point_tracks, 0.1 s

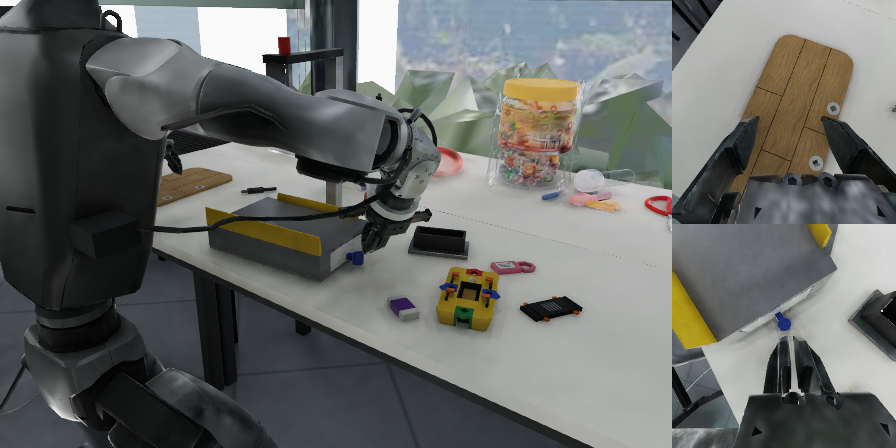R 47 32 753, -23 63 74, 89 -17 42, 5. L -342 -106 1075, 15 50 85, 97 10 -23, 69. Camera 359, 0 -92 -38
0: (397.1, 188.2, 0.663)
1: (362.1, 249.0, 0.747)
2: (377.9, 245.5, 0.758)
10: (133.4, 130.6, 0.973)
11: (182.5, 171.6, 1.065)
12: (142.0, 168.3, 1.085)

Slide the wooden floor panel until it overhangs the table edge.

0: (410.5, 171.7, 0.644)
1: (359.0, 236.0, 0.722)
2: (400.9, 227.8, 0.749)
10: (134.4, 137.0, 0.978)
11: (183.4, 177.1, 1.070)
12: (142.7, 174.0, 1.090)
